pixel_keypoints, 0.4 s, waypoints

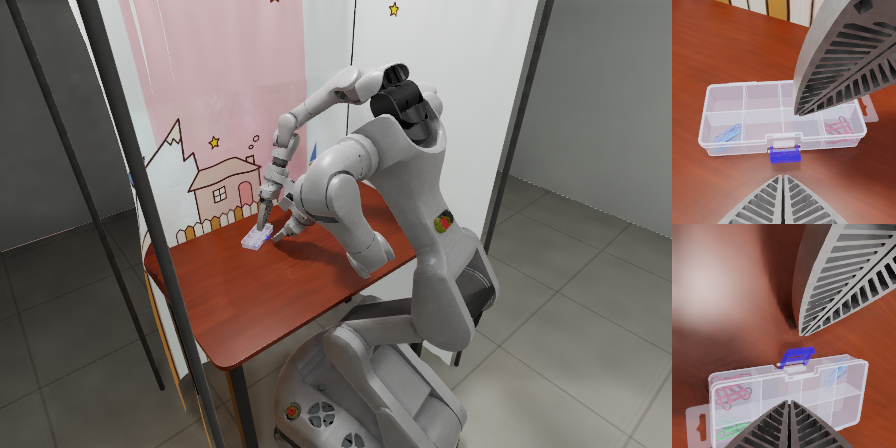R -282 13 1547, -32 93 16, -22 10 -97, 0. L -224 56 1524, -63 46 63, 39 -52 76, 0. Base. Camera 923, 0 -83 -56

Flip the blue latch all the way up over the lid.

R434460501427505501425506501 L456498501438516501435521501
